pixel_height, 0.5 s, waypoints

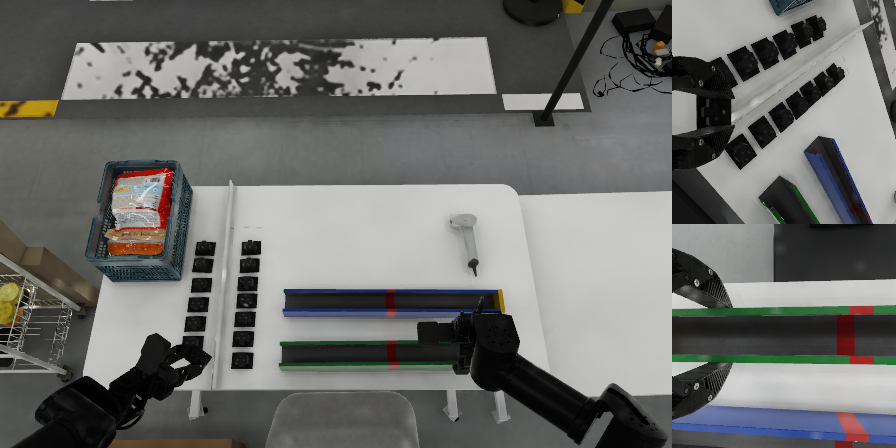R 282 1316 291, -1 100 0, 0 0 100, 62. L -355 1264 278, 34 79 52, 83 0 -55, 32. Camera 1362, -1 90 45, 100 1 0

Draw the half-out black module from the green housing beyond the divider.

R456353046500500500459 L183359070499459500468
